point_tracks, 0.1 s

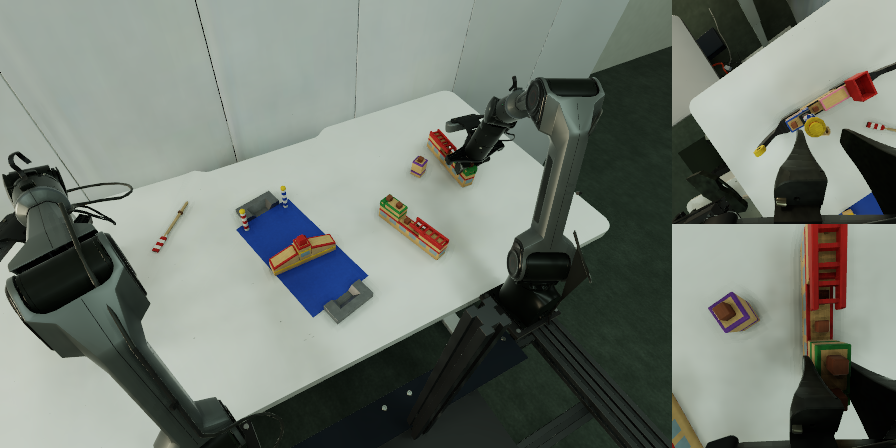R 351 -155 1108, -9 42 90, 93 -28 23, 31. L -474 95 728, -24 65 72, 5 -74 67, 48. Camera 804, 0 -63 -78
0: (482.6, 140.5, 0.999)
1: (456.1, 169.5, 1.102)
2: (472.2, 164.9, 1.113)
10: (54.9, 235.0, 0.641)
11: (81.1, 261.7, 0.751)
12: (62.7, 292.9, 0.705)

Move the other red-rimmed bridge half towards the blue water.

0: (480.3, 134.0, 0.985)
1: (458.4, 162.0, 1.092)
2: (464.8, 160.1, 1.097)
10: (54.8, 235.1, 0.641)
11: (81.0, 261.8, 0.750)
12: (62.6, 293.0, 0.705)
